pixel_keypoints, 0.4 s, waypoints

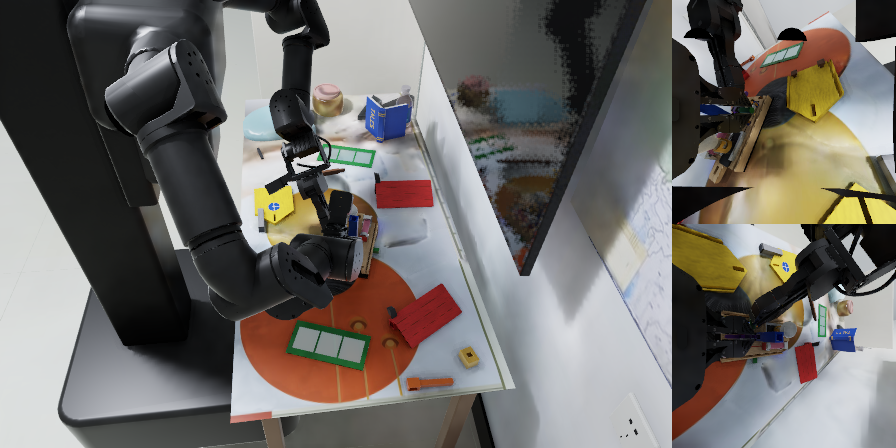R 35 54 1304, 14 1 99, 98 13 -14, 8. L -3 33 1336, 39 91 17, 18 -25 95, 12. Camera 1032, 0 -70 -71

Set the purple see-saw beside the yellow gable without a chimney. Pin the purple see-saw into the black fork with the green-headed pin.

R508534500510530499518533500 L483456499501517495500521504
